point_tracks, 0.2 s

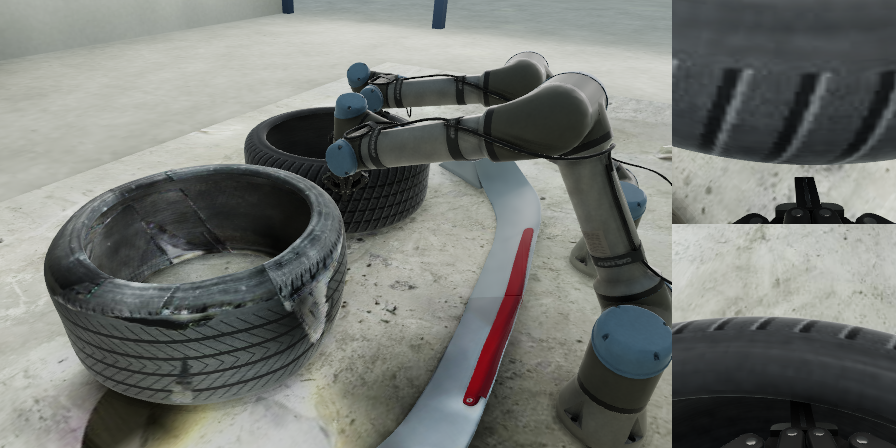R 153 -377 1772, 29 29 91, 89 28 -37, 0. L 24 -79 1348, -2 63 77, 100 -4 6, 0. Camera 788, 0 -86 -51
0: (369.8, 106.0, 1.662)
1: (374.5, 122.2, 1.776)
2: (379.5, 123.3, 1.768)
10: (346.3, 165.1, 1.255)
11: (348.1, 195.9, 1.348)
12: (341.0, 196.2, 1.347)

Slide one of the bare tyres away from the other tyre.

0: (369.8, 105.2, 1.662)
1: (374.5, 121.4, 1.775)
2: (379.5, 122.5, 1.767)
10: (346.7, 165.4, 1.258)
11: (348.4, 196.1, 1.352)
12: (341.4, 196.4, 1.350)
